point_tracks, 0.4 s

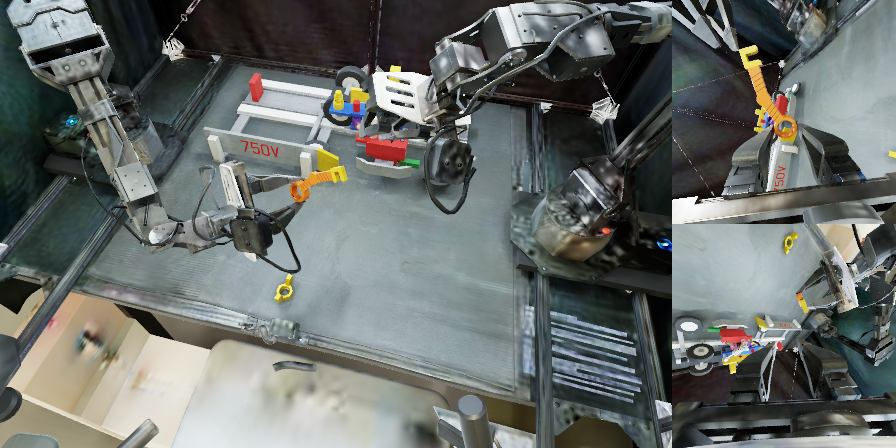R 54 -128 594, -51 28 81, -85 -3 -53, 30. L -65 -51 684, 82 -33 46, 16 92 36, 32. Camera 708, -1 -59 -81
0: (434.2, 87.1, 0.497)
1: (388.4, 135.9, 0.607)
2: (360.0, 131.0, 0.581)
10: (225.9, 215.7, 0.629)
11: (298.9, 207.3, 0.694)
12: (292.7, 177.0, 0.675)

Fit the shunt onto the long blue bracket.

0: (407.5, 94.9, 0.480)
1: (360.9, 141.1, 0.589)
2: (337.2, 151.4, 0.557)
10: (225.6, 214.0, 0.624)
11: (298.8, 201.2, 0.685)
12: (293.7, 177.9, 0.670)
